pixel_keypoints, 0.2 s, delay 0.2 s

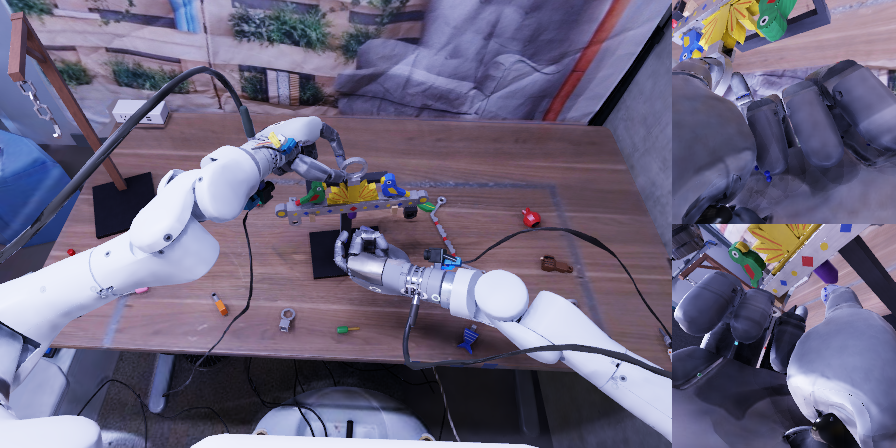R 34 16 805, -28 -76 59, 96 -23 16, 25, tips -49 -147 239, -45 -177 238, -19 -135 143, 4 -133 146, 21 -137 140. L 14 -92 732, 47 49 73, -13 -78 61, 10, tips -75 156 213, -76 174 214, -35 141 113, -14 141 110, 7 145 107. Camera 881, 0 -58 -81

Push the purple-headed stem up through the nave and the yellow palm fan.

R539593497505516496530507498i500500500m500500500r500500500 L472349500507412498509426502t501502499i500499500r500500500l500500500
